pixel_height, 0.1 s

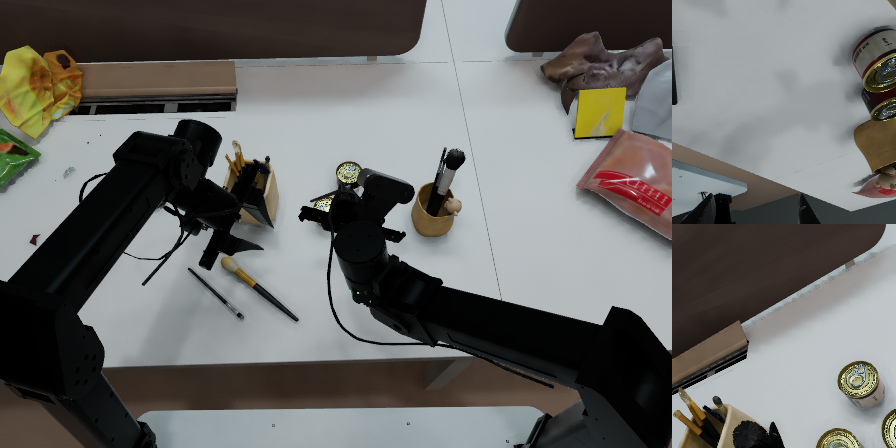R 10 647 389, -19 23 96, 84 55 3, 6. L -119 706 337, 55 84 -5, 39 -20 90, 37. Camera 849, 0 89 45, 100 0 0

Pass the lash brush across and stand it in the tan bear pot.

R364184203496492486494 L262248120504504513501
